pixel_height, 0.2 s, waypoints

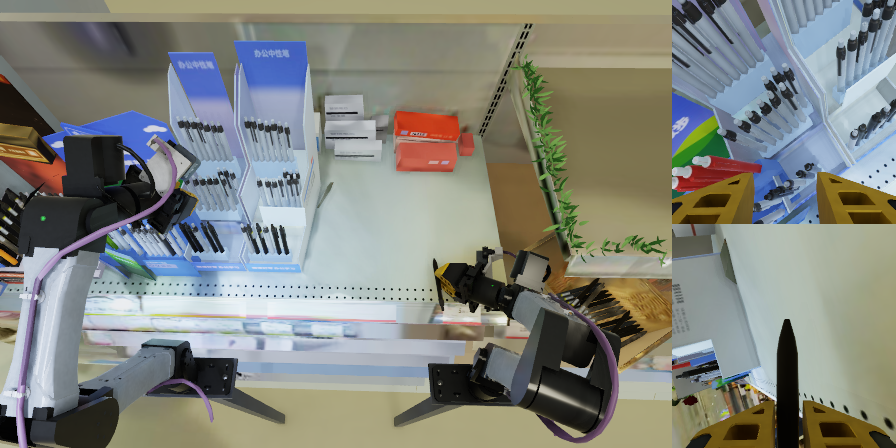R 218 858 335, -75 42 51, 28 90 -32, 9. L -280 600 392, 27 72 63, 78 22 -59, 28. Camera 1033, -2 88 48, 100 2 0

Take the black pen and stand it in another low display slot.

R411264214465480513491 L225202430504521498502
